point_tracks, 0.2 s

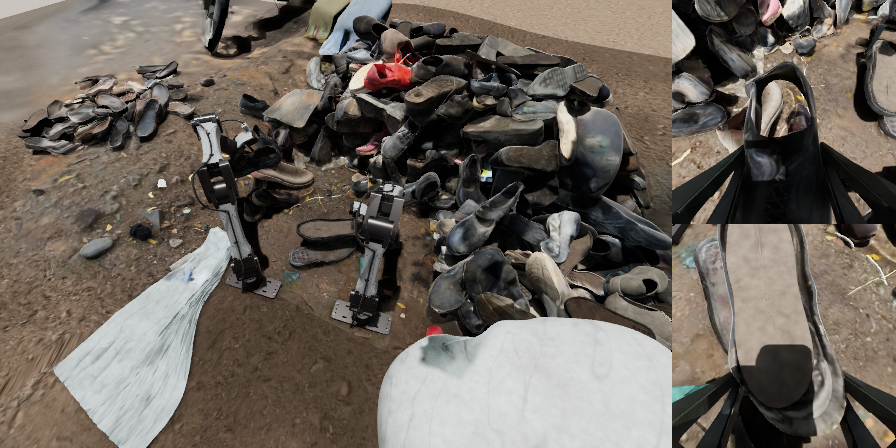R 87 16 1197, -62 43 65, 9 -79 61, 85. L -320 -257 1187, 63 21 75, 36 77 -52, 74. Camera 1008, 0 -63 -78
0: (380.0, 214.1, 1.119)
1: (357.6, 238.9, 1.165)
2: (358.8, 217.7, 1.229)
10: (226.4, 145.6, 1.097)
11: (256.7, 166.2, 1.162)
12: (251.4, 150.4, 1.212)

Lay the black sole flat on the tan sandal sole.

0: (372.6, 218.2, 1.104)
1: (352.2, 242.1, 1.153)
2: (350.4, 228.8, 1.194)
10: (210.9, 144.2, 1.114)
11: (239.8, 158.8, 1.202)
12: (234.1, 151.1, 1.227)
